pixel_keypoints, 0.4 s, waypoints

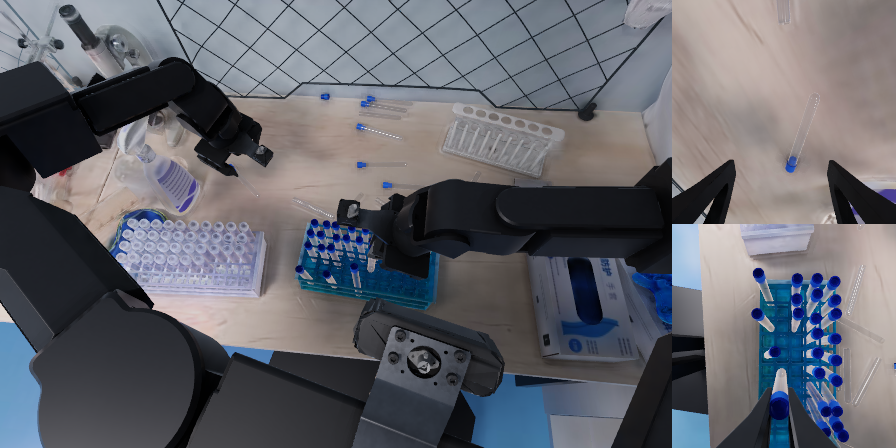R 59 40 572, -41 29 86, 17 -91 38, 11. L -183 -128 759, 16 32 93, -53 82 -19, 65. Base. Camera 722, -4 -42 -91

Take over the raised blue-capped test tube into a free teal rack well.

R587507516538550517540531509 L381357508395434507422380506 B500500500
